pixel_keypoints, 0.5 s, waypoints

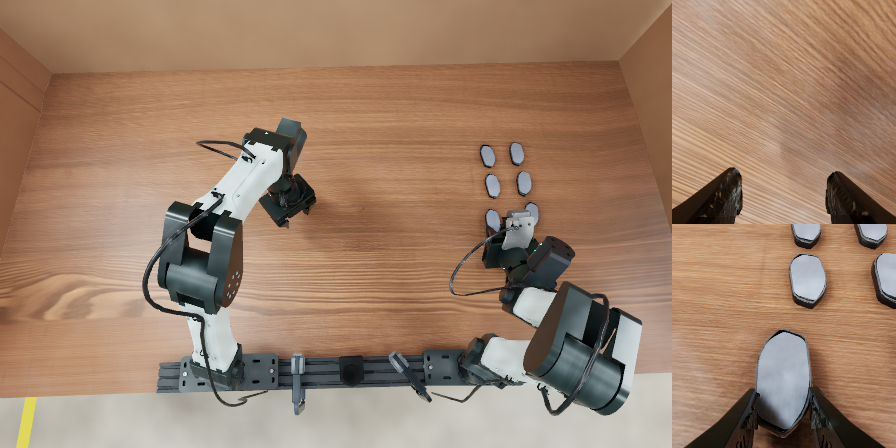R 363 14 911, -5 -60 80, 100 -8 1, 30. L -90 -15 894, 13 47 87, 80 -57 19, 40. Camera 903, -4 -32 -95

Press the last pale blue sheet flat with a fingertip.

R687557514657502508676500508 L446443492472474495447500494
